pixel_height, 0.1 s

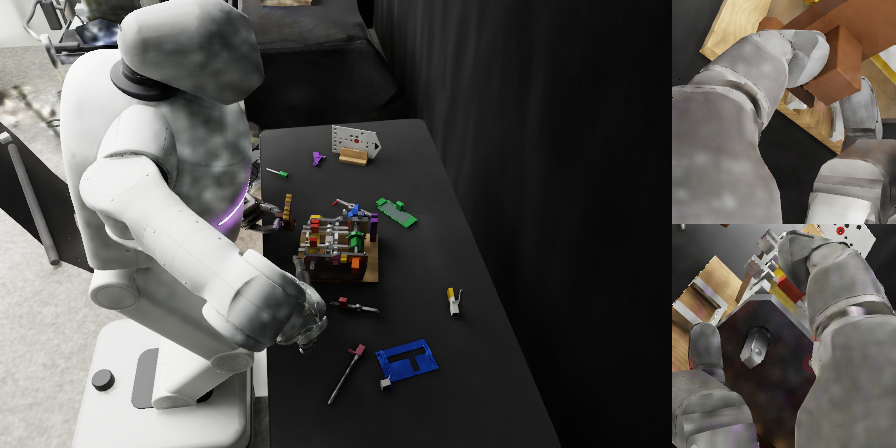R -96 942 743, -38 0 93, -4 -100 -2, 47, tips -51 -67 200, -48 -125 200, -24 -78 97, -5 -82 91, 16 -87 80. L -154 966 937, 100 -2 -4, -4 0 -100, 14, tips -42 83 193, -42 105 193, -25 77 99, -5 79 94, 14 83 85. Camera 1058, 0 73 69, 100 0 0

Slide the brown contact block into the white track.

R295268116500500500503t500499500i500500500 L278222086499501500486t500500500
